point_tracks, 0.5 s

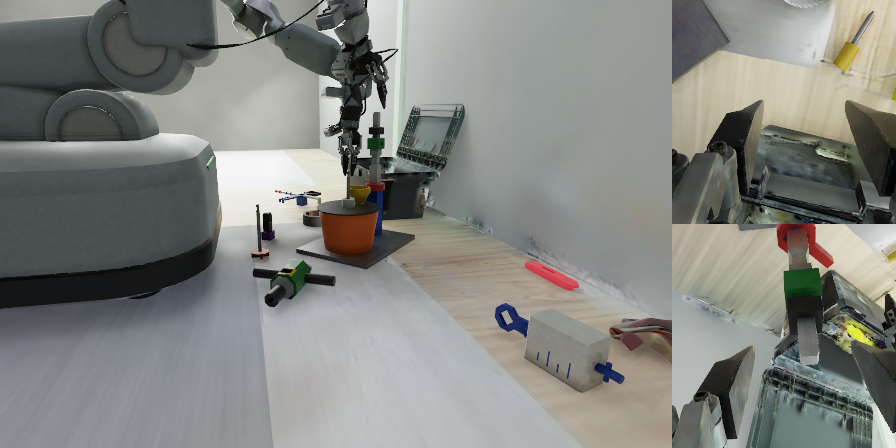R 85 -279 957, 29 72 63, -82 -15 55, 59. L 37 -155 1223, -3 99 13, -40 -13 91, 47. Camera 331, 0 -96 -27
0: (359.1, 54.6, 0.881)
1: (387.3, 104.7, 0.935)
2: (357.9, 104.9, 0.979)
10: (350.0, 131.2, 1.207)
11: (343.8, 171.9, 1.253)
12: (353.4, 172.4, 1.193)

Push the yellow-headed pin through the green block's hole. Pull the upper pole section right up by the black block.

0: (358.7, 55.3, 0.882)
1: (387.0, 105.4, 0.935)
2: (357.2, 105.5, 0.980)
10: (347.0, 150.7, 1.227)
11: (343.4, 188.1, 1.291)
12: (342.9, 192.0, 1.226)
